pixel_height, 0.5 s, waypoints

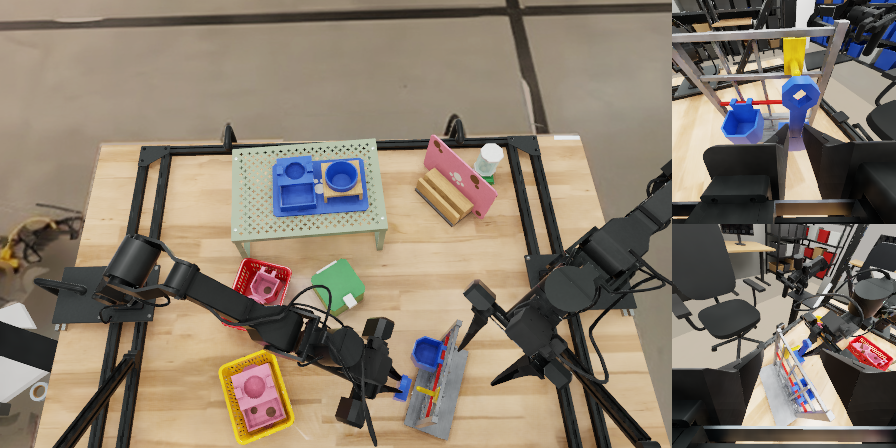R 209 752 118, -66 51 -54, -68 -12 72, 64. L 96 894 102, 81 50 -29, -34 0 -94, 14. Camera 1020, -1 90 43, 100 2 0

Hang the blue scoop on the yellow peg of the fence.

R480363268500500500501 L403387127500500500486
